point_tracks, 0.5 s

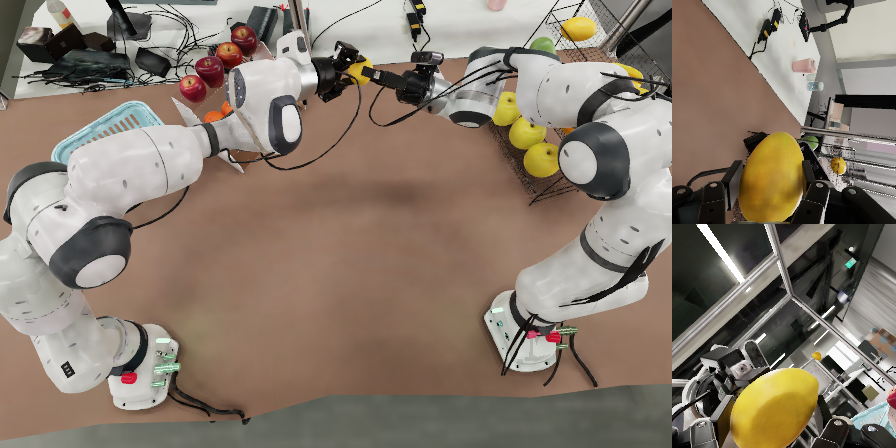R 60 -371 935, -93 -19 -31, -22 -39 90, 69. L 49 -372 930, 66 -36 65, 34 -63 -70, 56. Camera 1158, -2 -40 -92
0: (404.1, 85.7, 0.973)
1: (366.1, 71.4, 0.895)
2: (355.8, 70.3, 0.975)
10: (322.1, 75.4, 0.852)
11: (362.4, 55.2, 0.904)
12: (350.5, 83.7, 0.957)

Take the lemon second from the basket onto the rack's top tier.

0: (403.7, 85.9, 0.972)
1: (363.2, 71.3, 0.913)
2: (357.6, 70.7, 0.957)
10: (322.6, 75.2, 0.851)
11: (364.9, 50.2, 0.896)
12: (349.1, 88.0, 0.965)
